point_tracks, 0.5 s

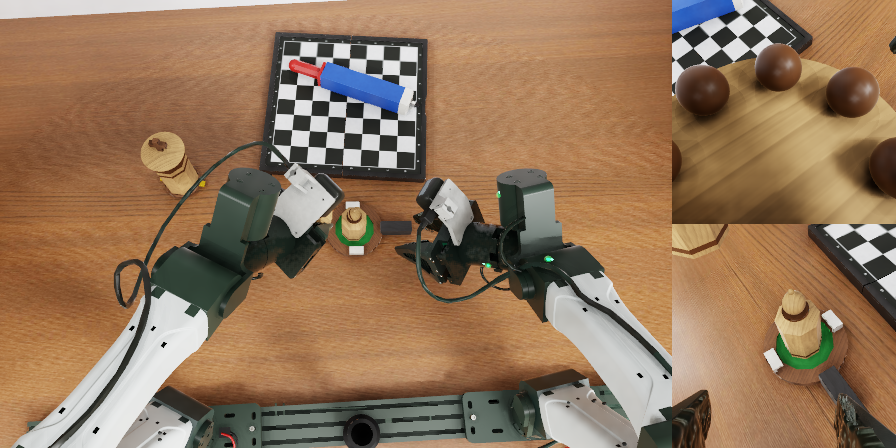R 110 16 806, -76 -10 65, 49 -74 46, 58. L -30 -9 773, 50 -27 82, 69 70 -19, 46. Camera 895, -1 -33 -94
0: (490.4, 246.0, 0.728)
1: (400.3, 256.2, 0.788)
2: (423.9, 215.4, 0.824)
10: (260.5, 243.2, 0.675)
11: (330.4, 234.1, 0.767)
12: (298.0, 200.8, 0.780)

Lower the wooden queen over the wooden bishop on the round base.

0: (490.4, 245.2, 0.728)
1: (400.3, 255.4, 0.788)
2: (424.1, 214.4, 0.824)
10: (295.1, 227.9, 0.694)
11: (354.7, 201.9, 0.780)
12: (344.5, 192.6, 0.785)
